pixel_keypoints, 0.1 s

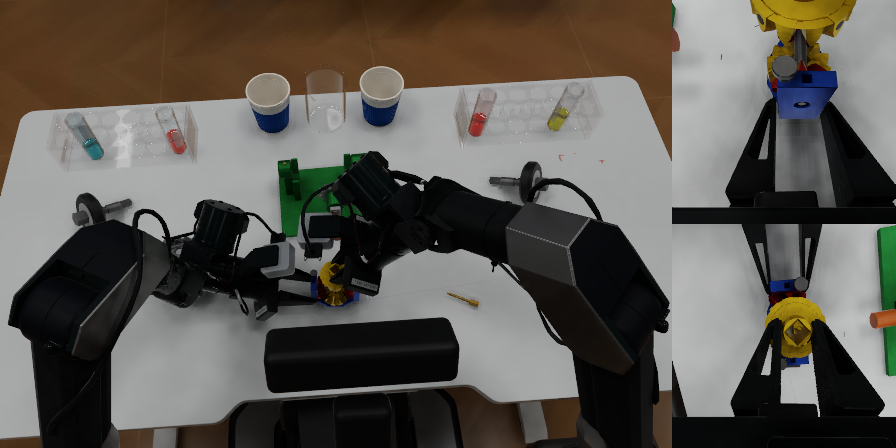R 2 66 781, -49 38 79, 8 -88 47, 20. L -41 103 843, 87 22 44, 1 88 -47, 28. Camera 819, -1 -47 -88

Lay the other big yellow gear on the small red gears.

R547532512500584516501566504 L401578500474608508474589492
